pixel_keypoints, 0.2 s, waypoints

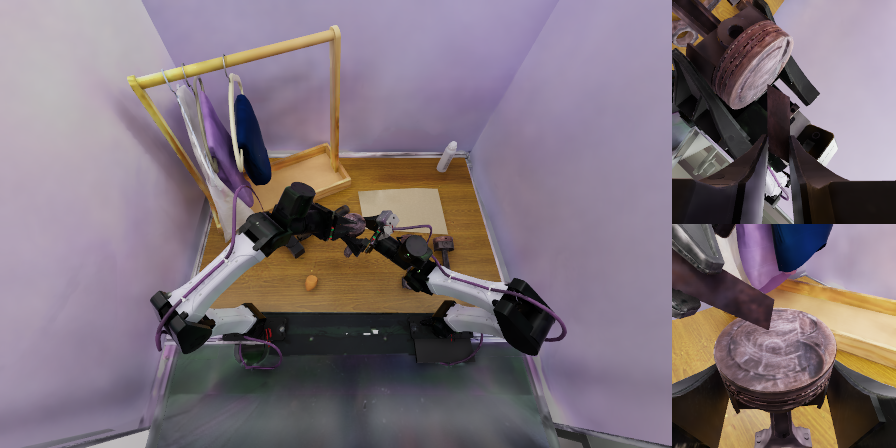R 45 10 827, -81 -57 15, 57 -71 41, 71. L 36 1 745, 72 -7 69, 23 -92 -33, 16. Camera 976, 0 -49 -87

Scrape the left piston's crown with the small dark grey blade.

R548539497510513505520495485 L479506499515495502513505495
